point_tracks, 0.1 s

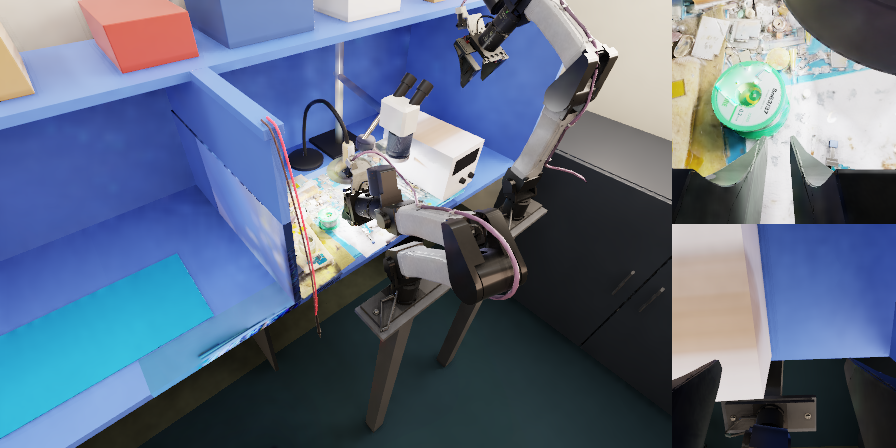R 394 -420 1012, -30 34 89, 81 -41 43, 87. L 29 -30 965, -54 -17 82, 82 -35 46, 16. Camera 713, 0 -72 -70
0: (503.3, 44.9, 0.905)
1: (460.8, 82.3, 0.989)
2: (484.7, 73.7, 1.035)
10: (373.9, 220.0, 0.866)
11: (351.6, 210.9, 0.973)
12: (341.2, 215.2, 0.957)

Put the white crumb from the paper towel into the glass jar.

0: (503.3, 45.0, 0.905)
1: (460.8, 82.3, 0.989)
2: (484.7, 73.7, 1.035)
10: (378.8, 226.1, 0.886)
11: (354.0, 216.6, 0.990)
12: (344.5, 221.1, 0.972)
